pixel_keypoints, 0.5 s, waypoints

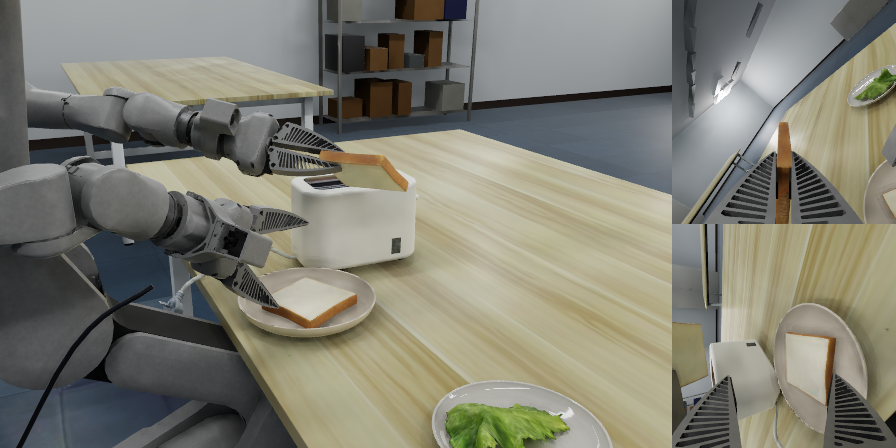R -75 57 947, 53 27 81, -33 94 -9, 119. L -2 -101 998, 94 23 -25, -30 92 -27, 15. Camera 483, 0 -94 -34

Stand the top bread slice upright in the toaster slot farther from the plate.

R397528500467490500434625499 L427345537497362565497347576
